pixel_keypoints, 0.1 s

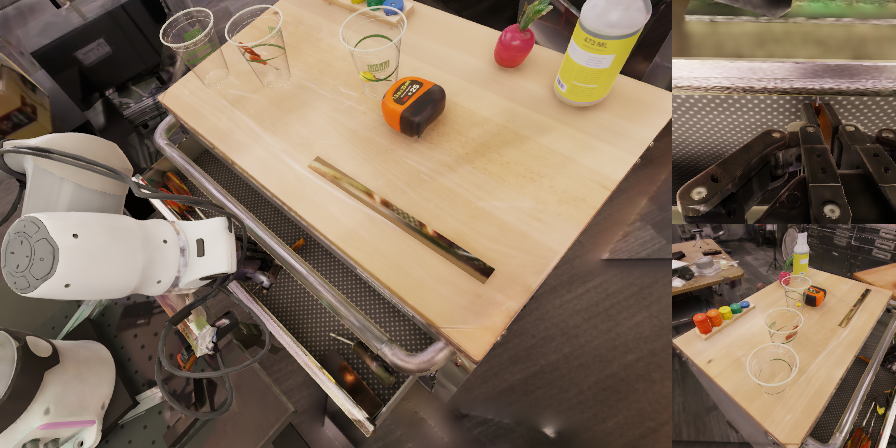R -94 59 627, 53 10 84, -68 -54 49, 9. Camera 451, -20 -46 -86

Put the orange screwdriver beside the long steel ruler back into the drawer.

R386552501446560504438550498
